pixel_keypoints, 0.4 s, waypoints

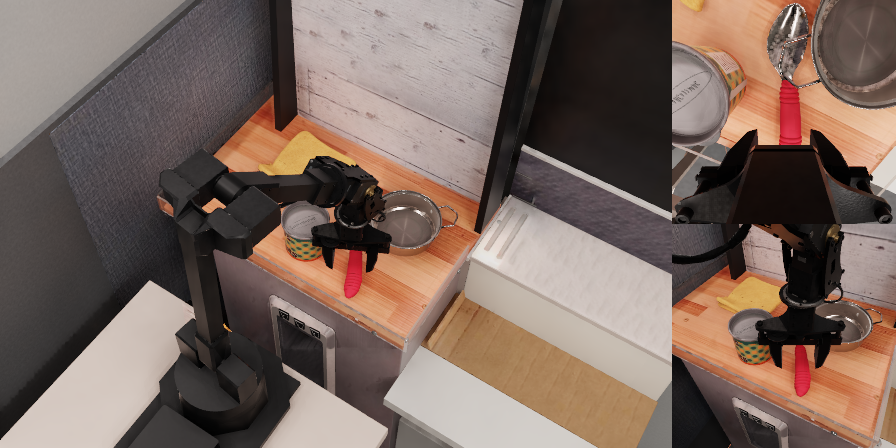R 19 46 1119, -1 59 80, 99 10 -6, 44. Camera 980, 0 -58 -81

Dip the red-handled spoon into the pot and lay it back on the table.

R523484525499559523542565523
